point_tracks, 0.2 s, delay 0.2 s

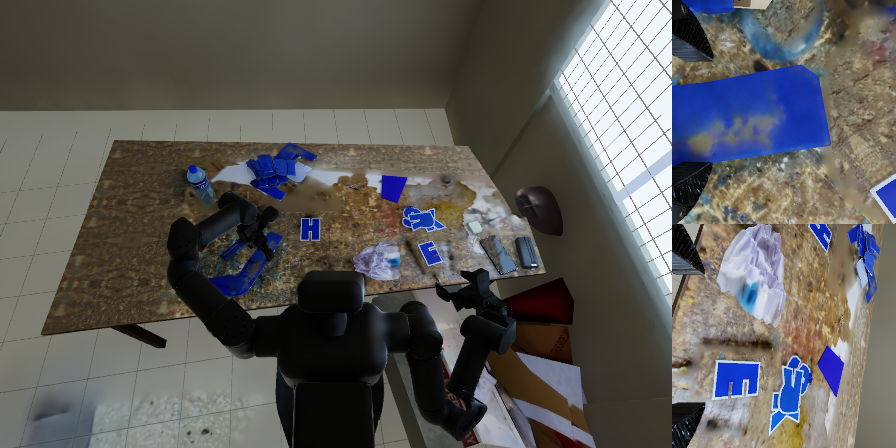R 414 200 1300, -36 -33 87, 90 -35 25, 105. L -316 122 1465, -1 50 86, 81 51 -29, 87. Camera 1384, 2 -50 -87
0: (469.1, 293.9, 1.195)
1: (432.7, 284.1, 1.284)
2: (460.4, 271.2, 1.315)
10: (255.6, 239.7, 1.362)
11: (270.7, 259.8, 1.450)
12: (251.5, 246.3, 1.481)

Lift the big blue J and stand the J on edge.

10: (260.7, 234.5, 1.338)
11: (281.7, 254.6, 1.409)
12: (263.6, 245.9, 1.457)
